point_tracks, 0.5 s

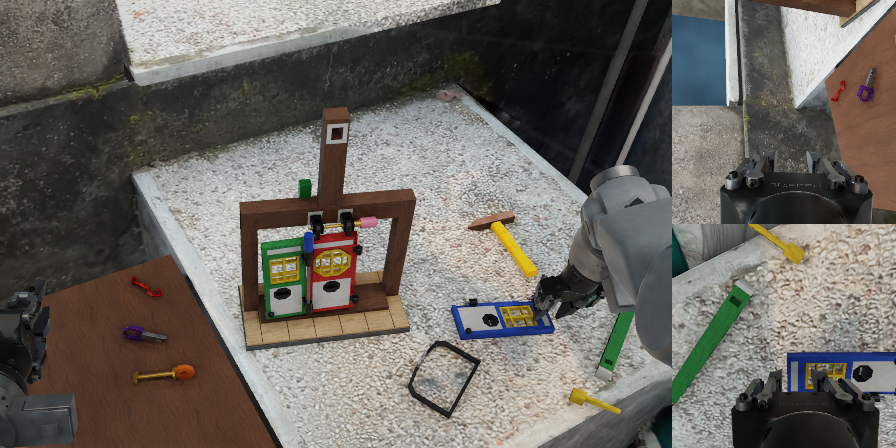R 326 142 1100, -9 52 85, -99 5 -14, 35. L -352 90 860, -9 -41 91, -4 91 41, 36. Camera 869, 7 -72 -69
0: (577.4, 281.4, 0.998)
1: (564.5, 315.1, 1.104)
2: (530.9, 317.4, 1.097)
10: (11.4, 356.5, 0.751)
11: (46.7, 318.3, 0.871)
12: (40.9, 278.1, 0.848)

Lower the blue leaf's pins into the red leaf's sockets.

0: (573.5, 286.3, 1.009)
1: (561.5, 319.4, 1.114)
2: (527.9, 321.9, 1.107)
10: (11.3, 356.3, 0.751)
11: (46.5, 318.0, 0.871)
12: (40.7, 277.8, 0.848)
